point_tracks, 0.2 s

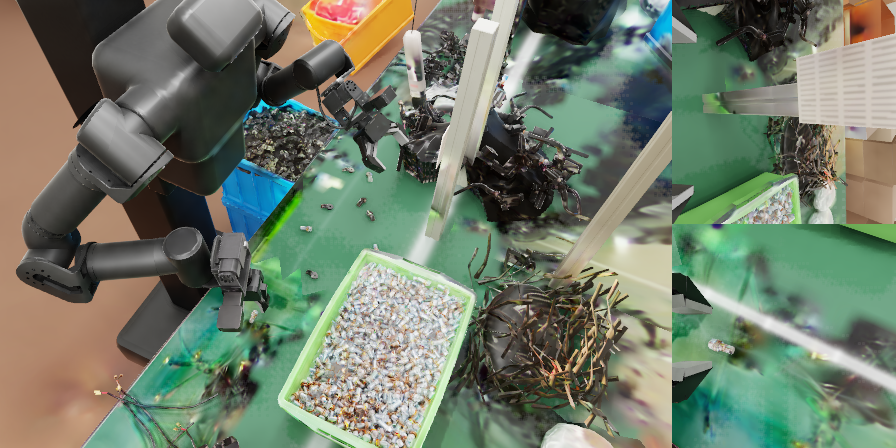R -193 188 1187, 7 58 81, -100 0 8, 42. L 152 -154 1263, 67 72 20, -56 66 -51, 107. Camera 1133, 0 -61 -79
0: (241.0, 280.0, 1.090)
1: (265.6, 305.7, 1.185)
2: (238.9, 305.5, 1.190)
10: (365.9, 124.4, 1.239)
11: (385.0, 177.1, 1.231)
12: (410.5, 146.3, 1.295)

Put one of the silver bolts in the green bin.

0: (241.0, 279.3, 1.098)
1: (263.7, 306.0, 1.192)
2: (237.6, 304.9, 1.197)
